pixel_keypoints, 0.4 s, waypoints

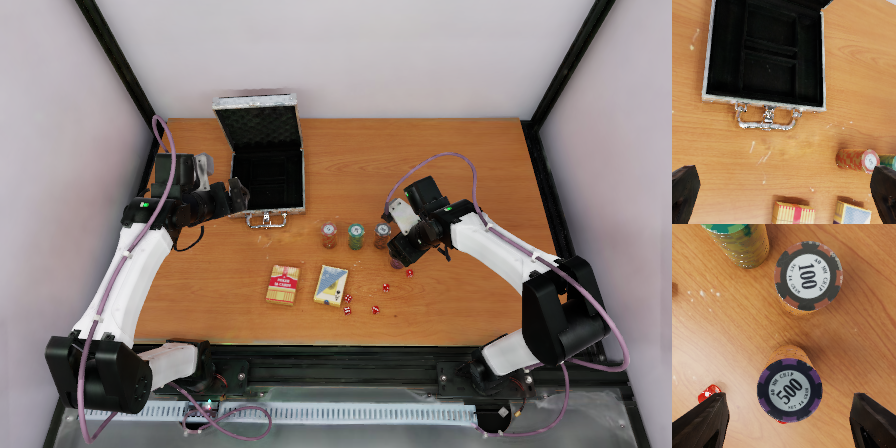R 157 50 975, -25 25 94, 73 -59 35, 62. L -235 -51 897, 26 -15 95, 92 -26 -30, 89. Camera 965, -2 -51 -86

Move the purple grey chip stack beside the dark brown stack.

R585525538553555536573525532 L359474500
